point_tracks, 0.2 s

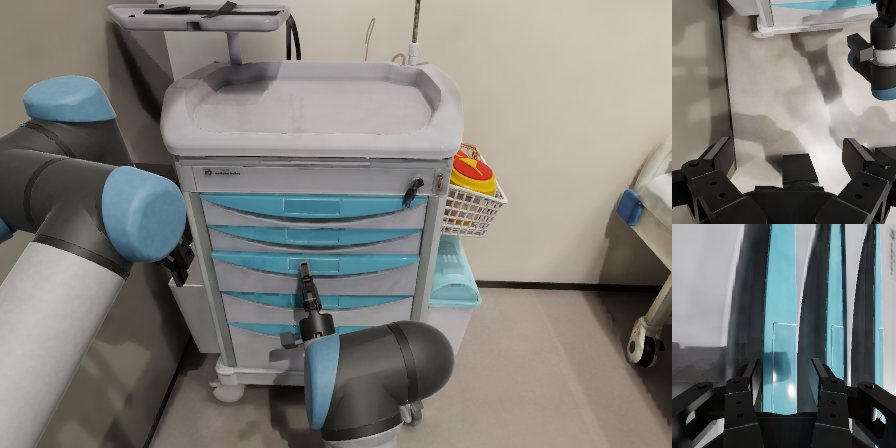R -69 109 963, -22 -91 36, -2 -37 -93, 40. L -279 81 637, 2 74 67, 99 7 -10, 85. Camera 1270, 0 -83 -56
0: (316.4, 323.4, 0.919)
1: (307.1, 274.9, 0.991)
2: (304.9, 268.0, 0.935)
10: (124.1, 218.5, 0.556)
11: (185.4, 280.4, 0.632)
12: (119.8, 274.9, 0.642)

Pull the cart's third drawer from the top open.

0: (315.8, 329.7, 0.904)
1: (306.3, 279.9, 0.975)
2: (304.0, 273.2, 0.919)
10: (124.1, 218.4, 0.556)
11: (185.4, 280.4, 0.632)
12: (119.9, 274.8, 0.642)
